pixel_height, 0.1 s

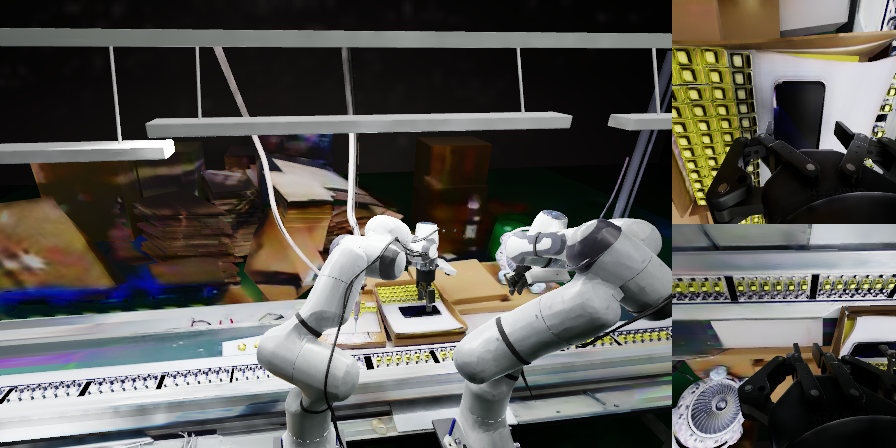R 640 760 1138, -4 97 25, -99 0 -12, 24. L 356 909 1258, 4 99 -14, 12 -14 -98, 88. Camera 1124, 0 40 92, 100 0 0

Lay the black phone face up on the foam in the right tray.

R516291364500500500499 L429296276500500500500
